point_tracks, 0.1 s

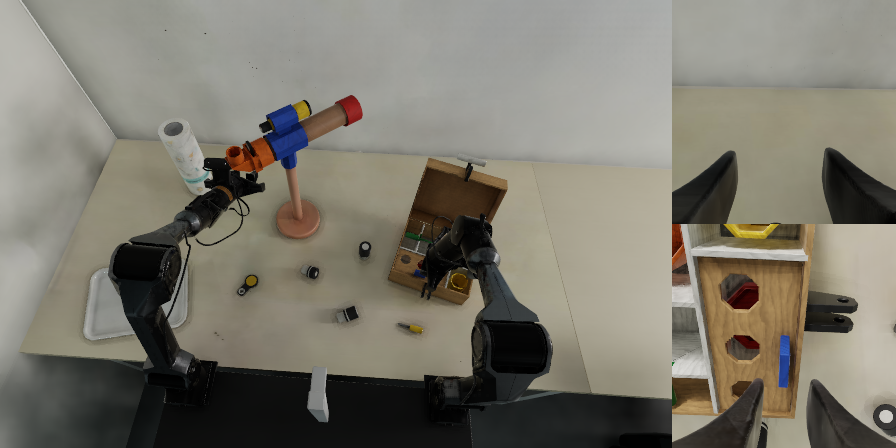R 226 109 958, -18 42 89, -36 81 -46, 25. L -251 -136 1070, 23 -50 84, 97 9 -22, 49. Camera 1021, 1 -48 -88
0: (448.8, 250.6, 0.851)
1: (429.5, 260.2, 0.968)
2: (425.0, 275.8, 0.948)
10: (224.8, 193.3, 0.969)
11: (256.9, 175.5, 1.062)
12: (234.0, 173.9, 1.077)

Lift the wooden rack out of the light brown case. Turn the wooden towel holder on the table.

0: (448.8, 250.7, 0.851)
1: (429.4, 260.5, 0.968)
2: (425.1, 275.7, 0.948)
10: (224.2, 191.4, 0.954)
11: (260.8, 172.1, 1.036)
12: (237.8, 165.0, 1.050)
